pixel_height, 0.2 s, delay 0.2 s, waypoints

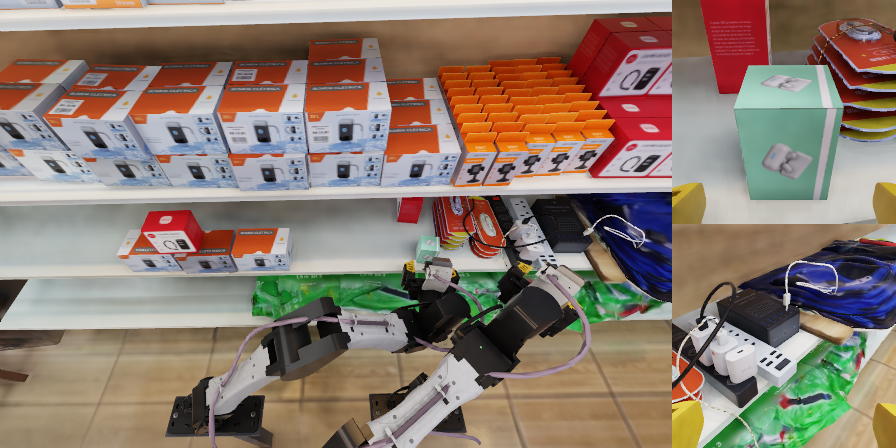R 402 560 289, 76 19 63, 64 1 -77, 74. L 228 709 419, 14 13 98, 99 0 -14, 74. Camera 748, -1 78 62, 100 1 0

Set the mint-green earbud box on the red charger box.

R547285189501499499499 L429263040500499499499
